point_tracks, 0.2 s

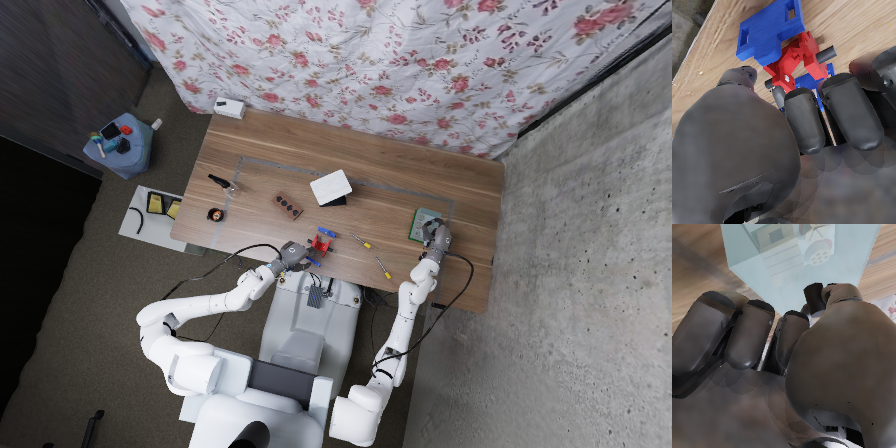R 400 -4 1237, -22 -44 87, -93 37 -5, 16, tips -25 -157 232, -23 -181 231, 0 -139 141, 17 -145 132, 34 -150 121. L -104 147 1183, 28 30 91, 31 -93 21, 25, tips -40 151 233, -40 186 233, -8 139 139, 10 147 132, 30 150 125. Camera 1305, 0 -20 -98
0: (443.9, 236.1, 1.132)
1: (432.4, 221.4, 1.238)
2: (424.9, 224.5, 1.236)
3: (-0.025, -0.157, 0.232)
4: (-0.023, -0.181, 0.231)
5: (0.000, -0.139, 0.141)
6: (0.017, -0.145, 0.132)
7: (0.034, -0.150, 0.121)
10: (299.3, 253.6, 1.074)
11: (312.6, 254.5, 1.188)
12: (309.0, 264.9, 1.179)
13: (-0.040, 0.151, 0.233)
14: (-0.040, 0.186, 0.233)
15: (-0.008, 0.139, 0.139)
16: (0.010, 0.147, 0.132)
17: (0.030, 0.150, 0.125)

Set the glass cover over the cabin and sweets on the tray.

0: (443.9, 236.1, 1.132)
1: (430.7, 222.1, 1.237)
2: (426.5, 223.8, 1.236)
10: (299.4, 253.6, 1.074)
11: (312.6, 254.6, 1.188)
12: (309.1, 264.9, 1.178)
